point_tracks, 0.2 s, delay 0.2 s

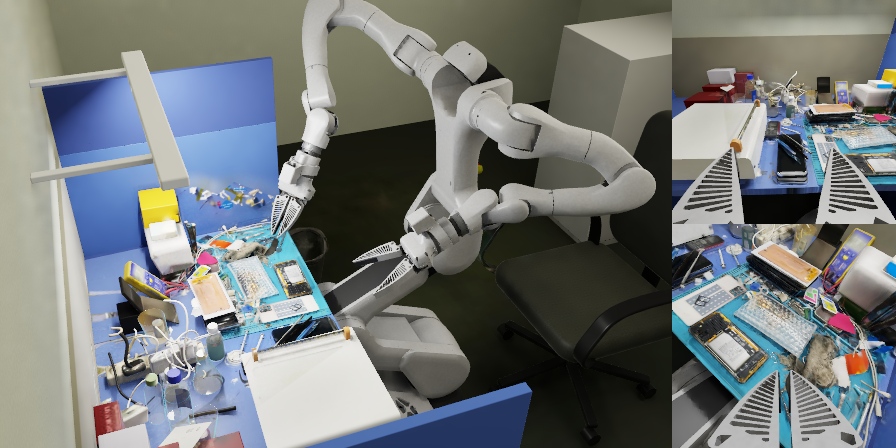R -166 22 2003, -38 91 14, -86 -41 32, 12. L 76 130 1699, -86 50 -4, -34 -52 78, 119. Camera 1228, 0 -83 -56
0: (293.6, 192.8, 1.986)
1: (282.5, 233.9, 1.998)
2: (273.1, 229.3, 2.008)
10: (410.2, 252.9, 1.703)
11: (357.0, 261.7, 1.753)
12: (378.4, 295.1, 1.644)

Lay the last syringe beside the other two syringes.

0: (282.0, 191.0, 2.020)
1: (262.7, 227.5, 2.039)
2: (258.0, 221.5, 2.060)
